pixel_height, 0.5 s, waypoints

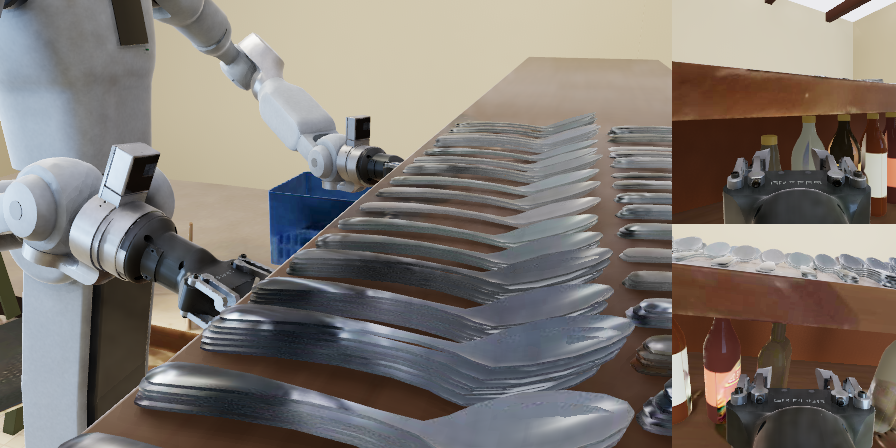R -21 270 524, 86 28 -43, -41 -10 -90, 53. L 183 260 1053, 63 -7 -78, -78 0 -63, 51. Camera 494, 0 31 95, 100 0 0

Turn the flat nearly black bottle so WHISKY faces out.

R372324232494520484499 L436174232500499500501
